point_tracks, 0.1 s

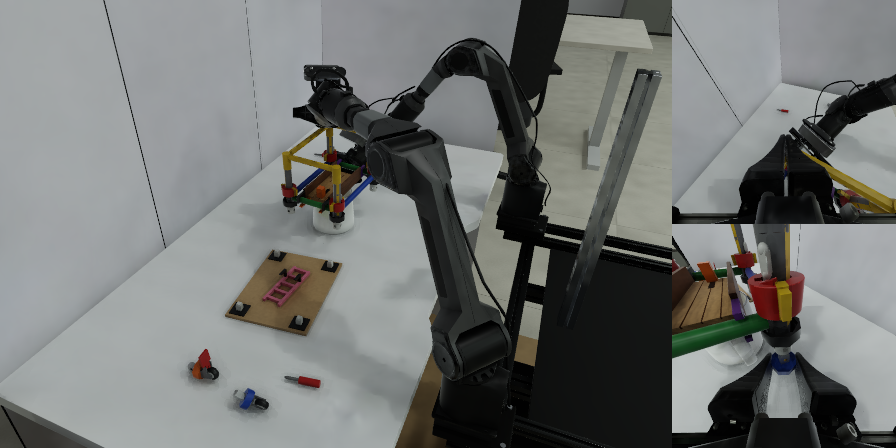R -7 -99 1243, -71 68 -21, -61 -42 67, 28. L -18 -237 1134, -1 -7 100, 100 1 1, 0. Camera 643, 0 -84 -55
0: (367.3, 151.7, 1.269)
1: (339.2, 187.2, 1.227)
2: (327.5, 180.0, 1.259)
10: (327.5, 109.2, 1.014)
11: (332.2, 117.7, 1.134)
12: (323.2, 117.6, 1.133)

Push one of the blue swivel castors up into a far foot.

0: (367.3, 151.7, 1.269)
1: (337.8, 186.3, 1.231)
2: (328.8, 180.8, 1.256)
10: (329.1, 109.7, 1.015)
11: (334.8, 118.5, 1.134)
12: (325.8, 118.5, 1.134)
